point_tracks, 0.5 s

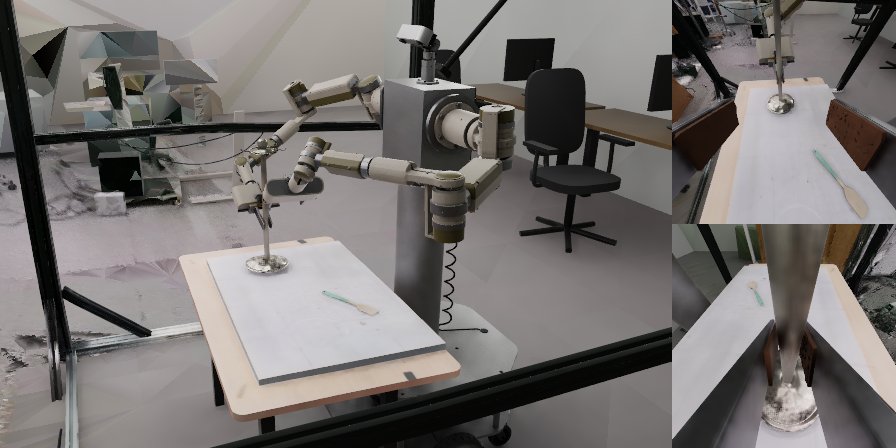R -233 -1 2096, 36 74 -56, -91 14 -40, 18. L -143 -66 1776, -23 18 96, 97 -8 25, 83. Camera 880, 0 -94 -34
0: (256.1, 198.0, 2.163)
1: (271.8, 222.9, 2.103)
2: (261.1, 224.6, 2.088)
10: (292.5, 190.7, 1.661)
11: (303.4, 199.3, 1.788)
12: (267.7, 202.0, 1.763)

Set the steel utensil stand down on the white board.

0: (256.1, 201.9, 2.170)
1: (271.2, 226.8, 2.109)
2: (262.1, 228.2, 2.096)
10: (292.5, 190.7, 1.661)
11: (303.5, 199.3, 1.788)
12: (267.6, 202.1, 1.763)
